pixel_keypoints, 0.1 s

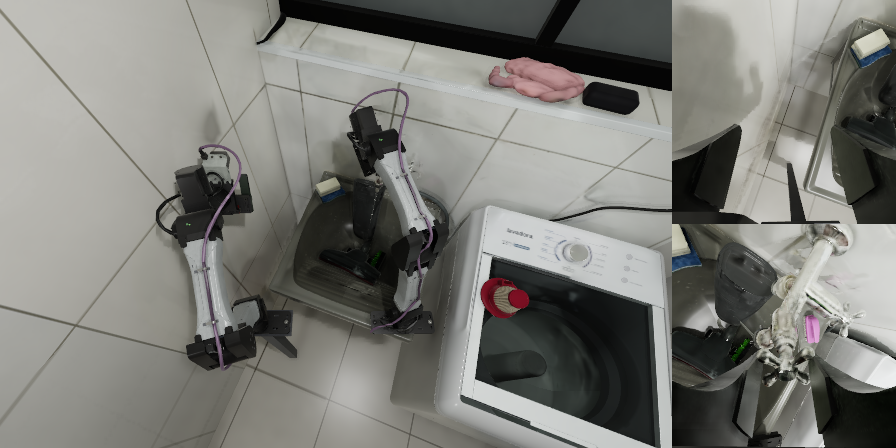R 135 -177 893, 21 -17 96, 91 -33 -25, 44. L -287 -75 812, 1 -47 88, 100 1 -1, 87. Camera 985, 0 -50 -87

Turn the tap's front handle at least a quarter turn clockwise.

R542413498540414492546417507 L382488500
